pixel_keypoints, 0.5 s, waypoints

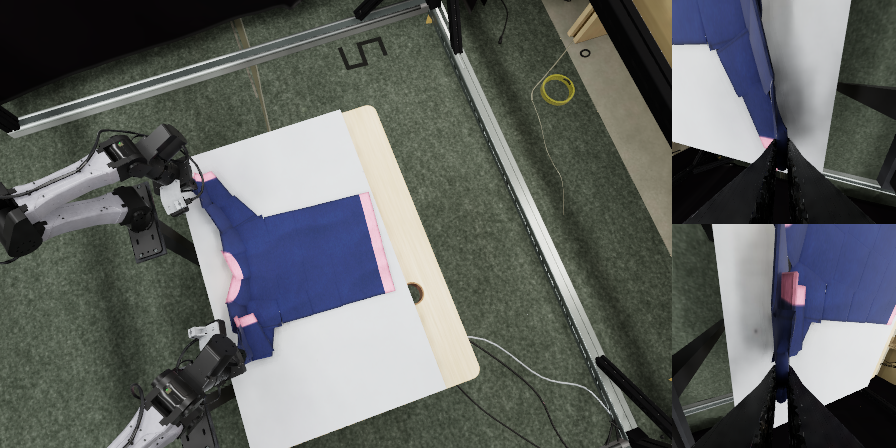R -223 306 1089, 31 -1 95, 86 -43 -28, 12. L -371 -97 1206, 31 23 92, -91 36 22, 11. Camera 1218, 0 -24 -97

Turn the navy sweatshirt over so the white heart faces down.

R372725519396704516402700520 L324428509350453507356448509
